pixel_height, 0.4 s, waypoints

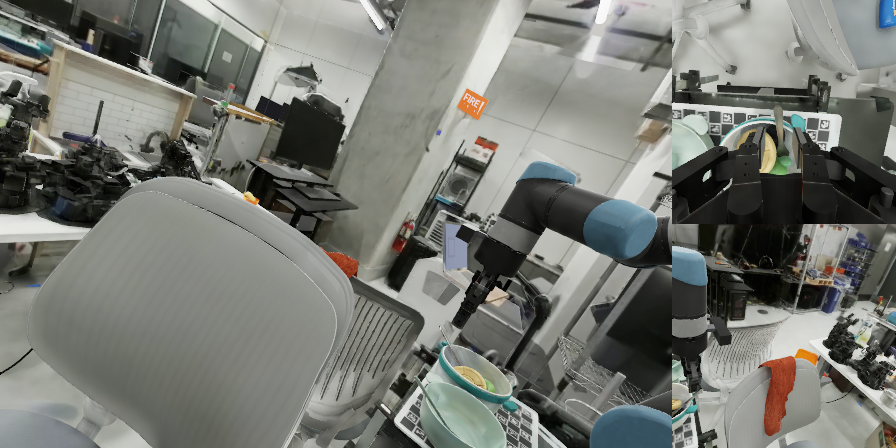R 353 205 549, 0 100 -1, 52 0 85, 26. Camera 520, 11 24 96, 91 -41 0

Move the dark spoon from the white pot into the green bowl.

R447328279501487500499
